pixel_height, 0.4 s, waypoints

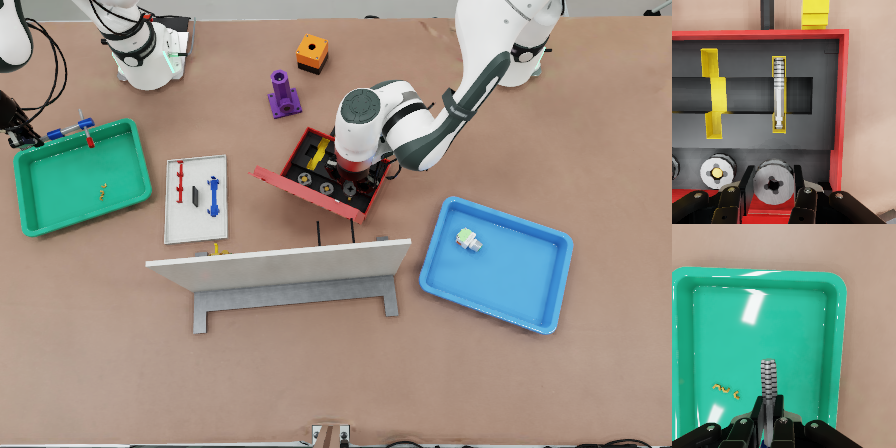R -726 876 523, 0 100 0, -41 0 91, 13. L 24 984 444, -2 100 0, 90 2 -43, 36. Camera 1043, -1 94 33, 100 1 0

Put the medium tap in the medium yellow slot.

R036140167500499500487 L350195039500500498464
